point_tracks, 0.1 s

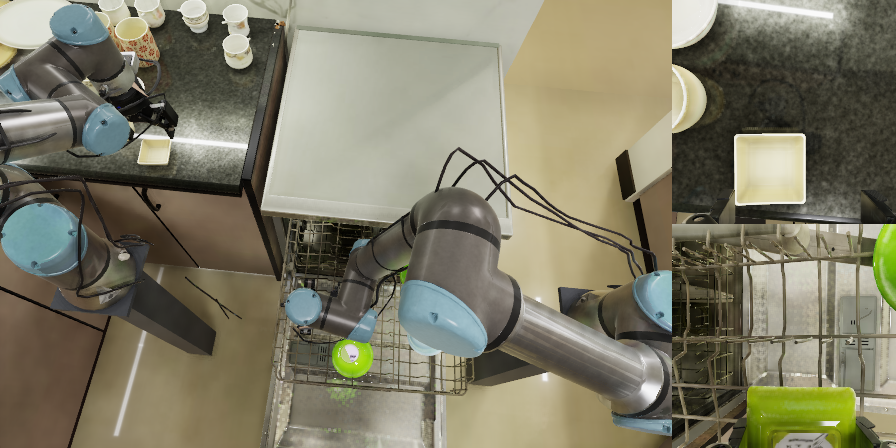R -73 225 1221, -2 18 98, -8 98 -18, 70. L -413 -198 1007, 3 42 91, 100 -2 -3, 88. Camera 940, 2 -41 -91
0: (307.2, 306.2, 1.103)
1: (310.6, 289.6, 1.229)
2: (307.7, 323.1, 1.212)
10: (128.4, 100.8, 0.898)
11: (176.3, 135.5, 1.006)
12: (129.1, 137.0, 1.009)

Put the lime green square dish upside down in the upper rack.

0: (304.3, 307.4, 1.111)
1: (308.3, 297.9, 1.234)
2: (306.8, 316.6, 1.225)
10: (126.2, 106.6, 0.922)
11: (171.0, 140.4, 1.032)
12: (124.1, 140.6, 1.030)
